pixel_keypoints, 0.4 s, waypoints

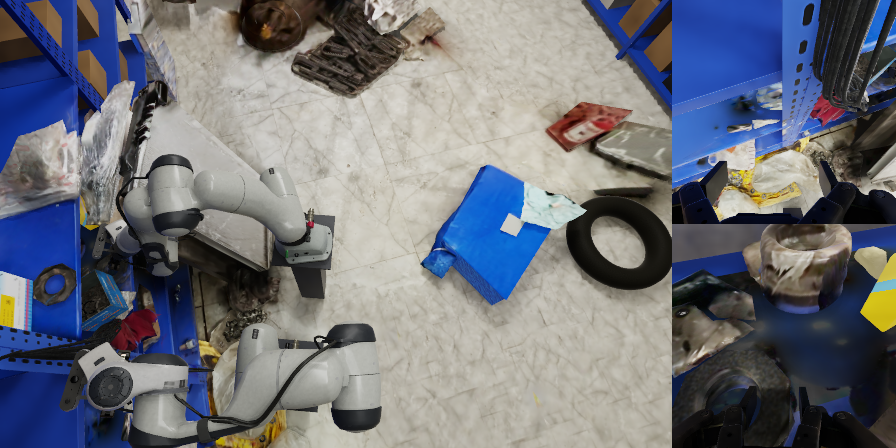R -849 127 1471, -66 29 70, 1 -92 39, 45. L -558 403 984, -44 30 84, 8 -92 38, 87. Camera 1443, 0 -39 -92

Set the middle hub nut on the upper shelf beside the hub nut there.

R287538500278554506280545495 L281738500289700501277773498
